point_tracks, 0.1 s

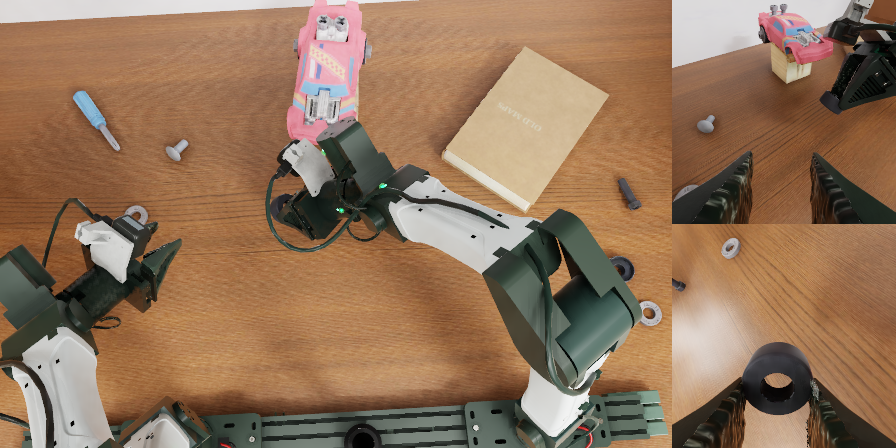R -67 -22 858, -69 12 72, 53 -60 61, 43. L -236 19 766, 54 -58 61, 82 54 -21, 40. Camera 886, -1 -33 -94
0: (347.5, 197.2, 0.772)
1: (280.3, 221.8, 0.839)
2: (304.0, 197.9, 0.877)
10: (92.4, 296.4, 0.694)
11: (179.8, 250.2, 0.760)
12: (146.5, 226.2, 0.773)

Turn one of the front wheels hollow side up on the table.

0: (367.7, 197.6, 0.762)
1: (290.6, 213.0, 0.815)
2: (310.8, 199.2, 0.854)
10: (92.4, 296.4, 0.694)
11: (179.5, 250.0, 0.760)
12: (146.7, 226.3, 0.773)
